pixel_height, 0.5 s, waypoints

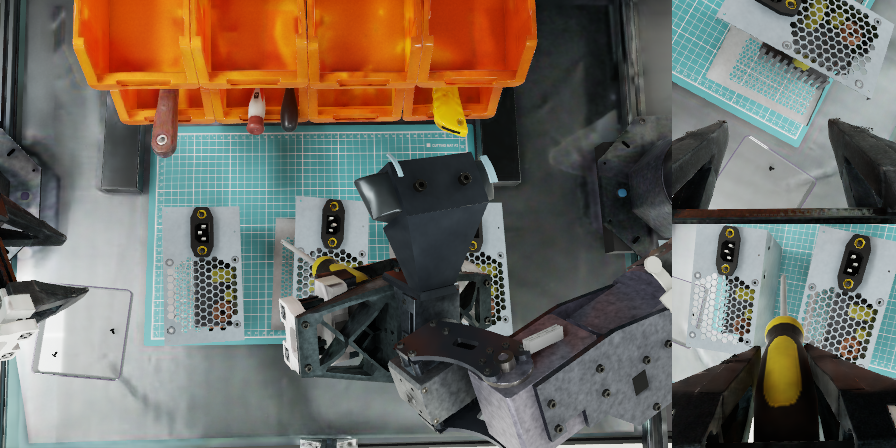R 14 486 30, -41 84 34, 91 36 22, 25. L -243 557 50, 54 84 10, 49 -21 -84, 55. Camera 806, 2 99 16, 100 -2 0

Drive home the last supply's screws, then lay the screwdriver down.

R385326315533463505475 L064268250500502500501
